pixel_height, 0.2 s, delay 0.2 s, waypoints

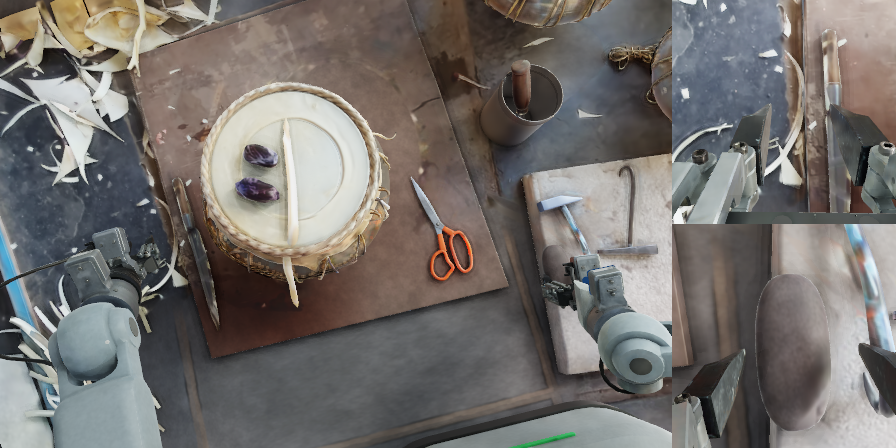R 456 984 58, 11 91 41, 96 -20 18, 75. L -355 889 109, -17 83 53, 95 0 30, 39. Camera 1081, 0 99 16, 100 0 0

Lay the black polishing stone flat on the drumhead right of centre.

R560273072500500499501 L141242192500500500499
